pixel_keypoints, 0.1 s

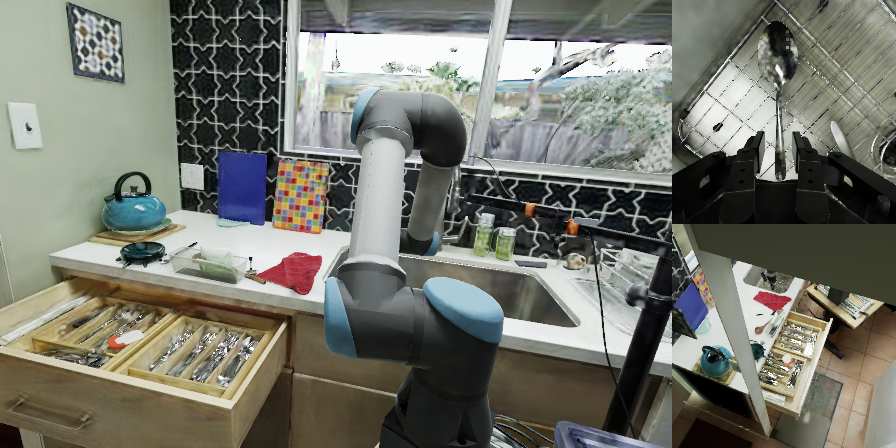R 108 252 1179, -8 96 27, 87 -7 49, 26. Camera 703, 7 -96 -27

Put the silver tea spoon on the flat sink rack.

R532536479521587478534583482
